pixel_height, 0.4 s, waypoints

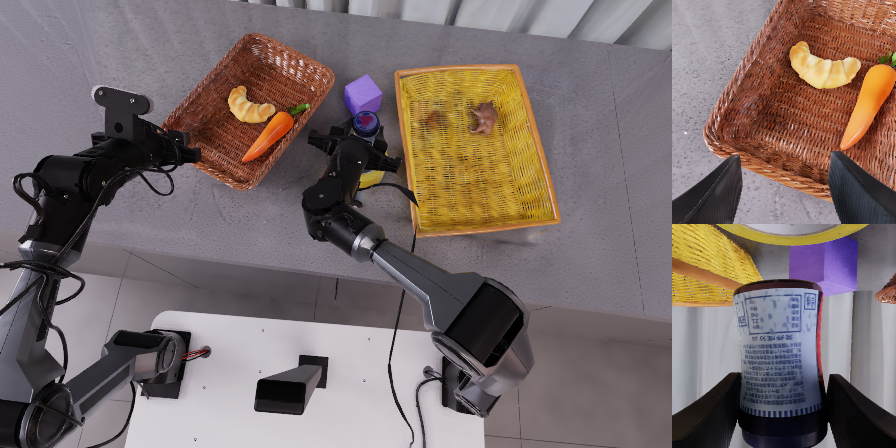R 60 620 389, 33 37 87, -94 0 35, 48. L -270 580 348, 12 71 69, 98 1 -17, 49. Camera 771, 1 95 32, 100 -1 0

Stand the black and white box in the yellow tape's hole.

R360147081498499500456 L169136191500500500501
